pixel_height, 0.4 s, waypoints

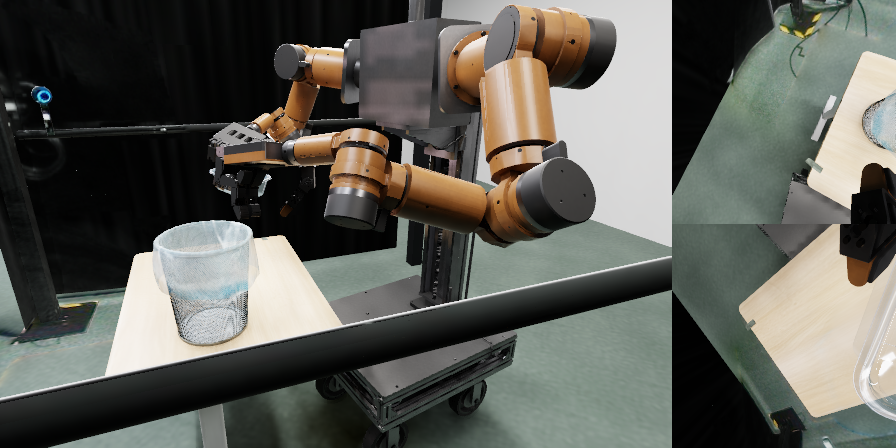R -309 328 1285, -5 98 18, 84 -6 54, 70, tips -86 -64 156, -132 -151 133, -101 -167 140, -38 -90 40, -19 -109 34. L -143 271 817, 6 100 -1, -100 6 5, 58, tips -95 73 150, -108 131 153, -85 151 150, -38 90 38, -18 109 35. Base. Camera 659, 0 34 94, 100 0 0

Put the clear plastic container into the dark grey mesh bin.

R237178356500490502496t500499499i500500500m500499500r500500500l500500500 L269216379500500500499t500501499i501499500m500500500r500500500l500500500 B500500504
